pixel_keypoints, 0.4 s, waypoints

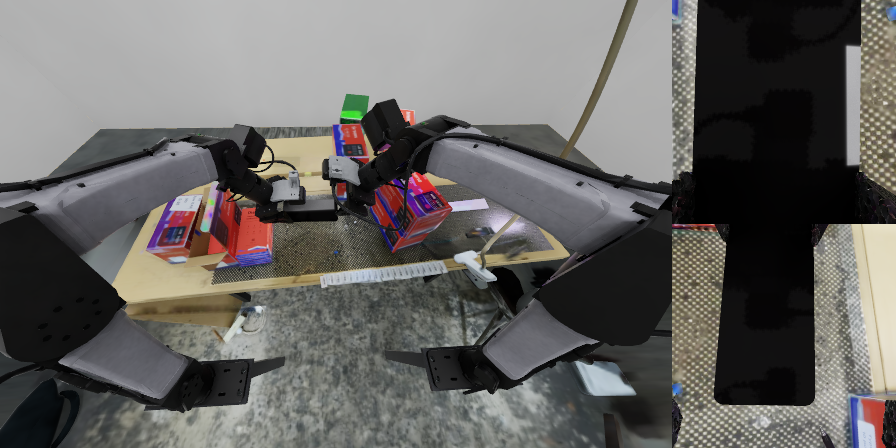R 10 -72 487, -62 28 74, -2 -94 34, 94. L -131 -40 534, 44 34 83, 2 92 -39, 69. Camera 546, 2 -54 -84

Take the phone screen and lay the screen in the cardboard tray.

R540429506506491504504438505 L421435546453480555453447534
